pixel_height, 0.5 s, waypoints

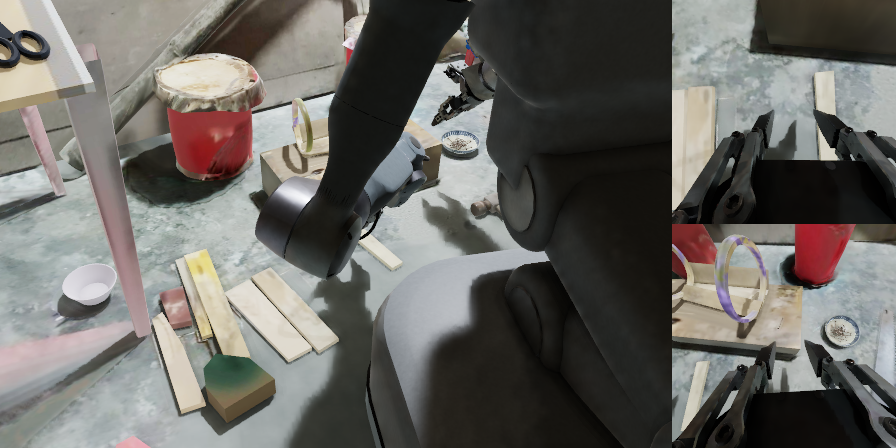R 247 743 1283, -38 79 48, 79 0 62, 43. L 25 858 1007, -26 89 37, 81 0 58, 55. Camera 921, 0 64 77, 100 0 0

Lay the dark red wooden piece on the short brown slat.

R445118188500500500502 L319242069506505504501
